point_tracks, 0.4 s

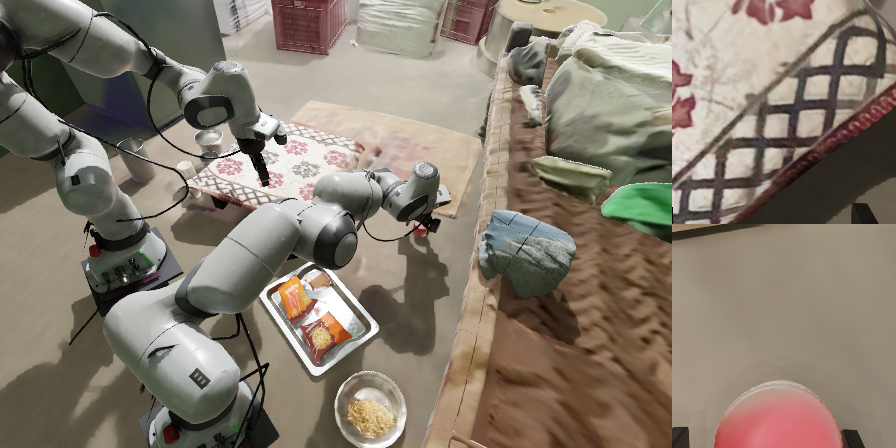R 298 14 1287, 15 47 87, 83 42 -36, 75. L -228 -147 1095, 7 62 78, 40 70 -59, 86. Camera 1008, 0 -66 -75
0: (420.2, 211.3, 1.183)
1: (406.3, 222.4, 1.305)
2: (430.4, 233.4, 1.270)
10: (252.5, 145.4, 1.002)
11: (267.0, 187.3, 1.064)
12: (257.5, 166.0, 1.127)

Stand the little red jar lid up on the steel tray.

0: (422.4, 210.5, 1.181)
1: (413.0, 224.2, 1.296)
2: (427.6, 230.9, 1.274)
10: (222.5, 120.6, 1.058)
11: (235.8, 162.6, 1.117)
12: (229.7, 143.6, 1.182)
